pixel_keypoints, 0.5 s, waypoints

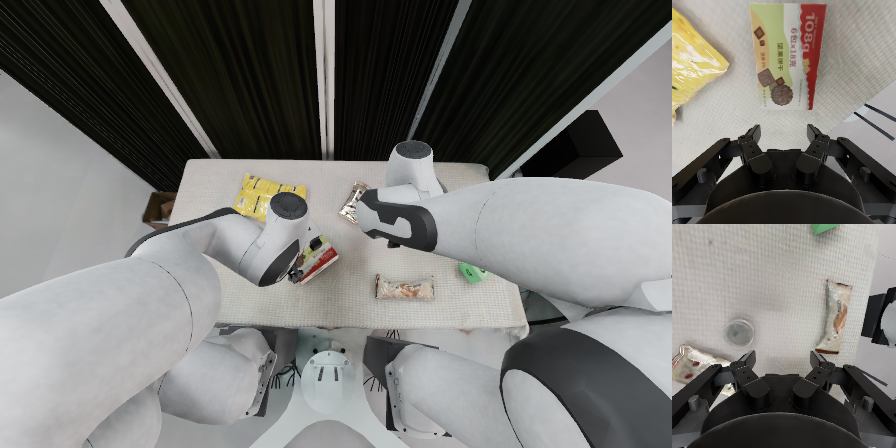R 160 26 787, 2 53 85, 6 84 -53, 85. L -151 124 753, -20 49 85, 60 75 -29, 72. Camera 849, 1 -37 -93

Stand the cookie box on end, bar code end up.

R548485499531493493539535514 L446542494453586494436548495
